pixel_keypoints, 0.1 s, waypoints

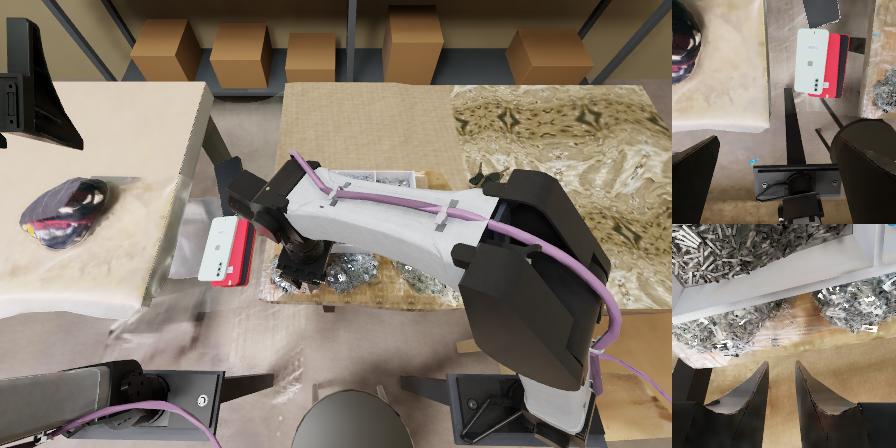R -54 107 542, 4 43 90, 96 23 -15, 19. L -337 -99 332, 3 -5 100, 100 2 -3, 87. Camera 571, -1 -43 -90

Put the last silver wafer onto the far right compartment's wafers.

R458562497457585500480594500 L090304499246369499154366499
